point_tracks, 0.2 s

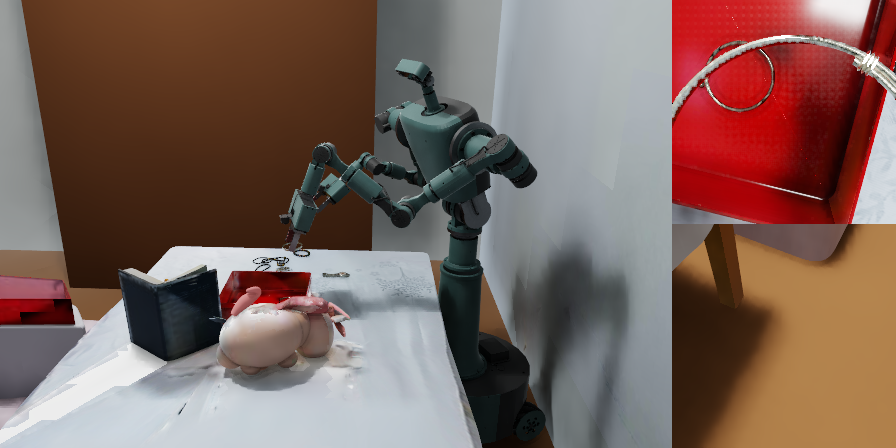R -85 -72 2386, -73 68 -3, -36 -34 87, 86. L -134 55 1765, -33 90 27, -20 -34 92, 63. Camera 837, 0 -94 -34
0: (336.8, 185.6, 2.389)
1: (319.2, 210.3, 2.340)
2: (310.6, 201.9, 2.432)
10: (303.7, 205.6, 1.733)
11: (288.9, 237.6, 1.802)
12: (292.7, 248.1, 1.727)

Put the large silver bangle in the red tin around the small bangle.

0: (336.4, 185.4, 2.391)
1: (318.8, 210.0, 2.341)
2: (310.2, 201.7, 2.433)
10: (297.1, 224.5, 1.713)
11: (285.7, 258.2, 1.772)
12: (284.7, 264.1, 1.732)
